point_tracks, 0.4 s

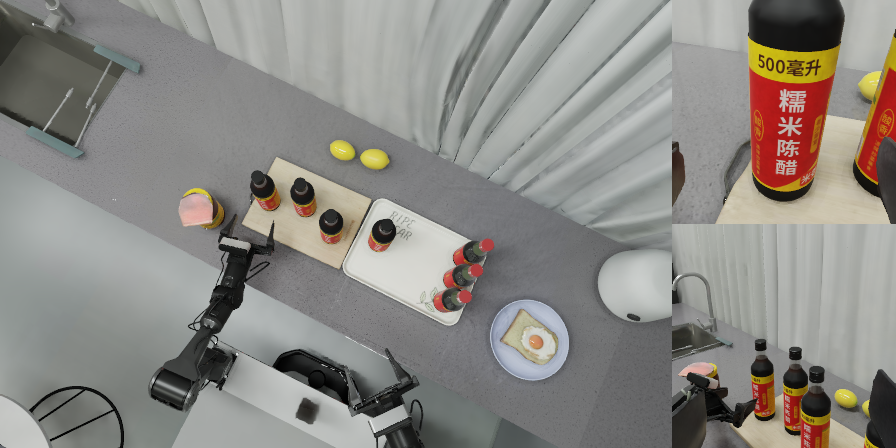R 63 275 952, -40 -89 19, 91 -39 10, 80. L -225 -1 1317, 22 -87 45, 97 22 -4, 99. Camera 1418, 0 -21 -98
0: (394.0, 421.9, 0.929)
1: (345.1, 373.5, 0.948)
2: (390.8, 352.3, 0.957)
10: (240.5, 263.1, 1.263)
11: (274.9, 228.3, 1.314)
12: (232.9, 218.6, 1.319)

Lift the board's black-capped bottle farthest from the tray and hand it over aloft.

0: (394.6, 424.5, 0.916)
1: (344.9, 376.0, 0.929)
2: (391.4, 354.3, 0.938)
10: (240.1, 261.4, 1.246)
11: (275.2, 225.3, 1.290)
12: (232.6, 215.2, 1.295)
